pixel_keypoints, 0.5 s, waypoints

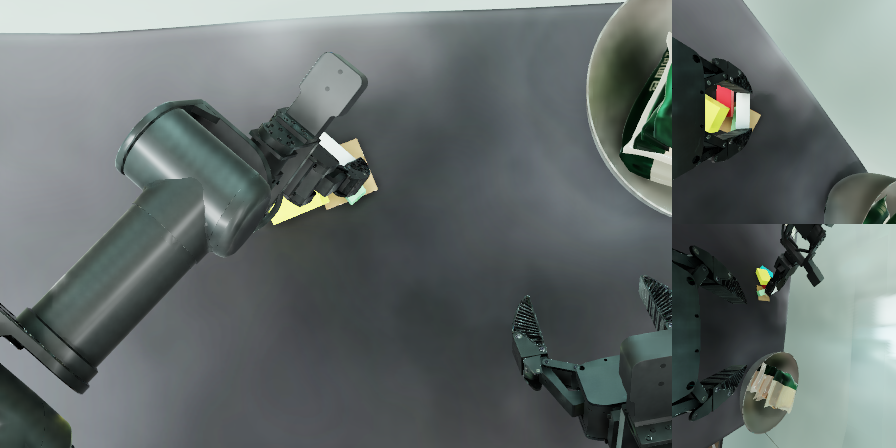R 234 59 1012, -13 -68 72, 98 -18 1, 105. L -7 -88 1208, 30 -17 94, 76 64 -13, 67. Camera 1215, 0 -18 -98

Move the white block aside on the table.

L432394449498410454446344454
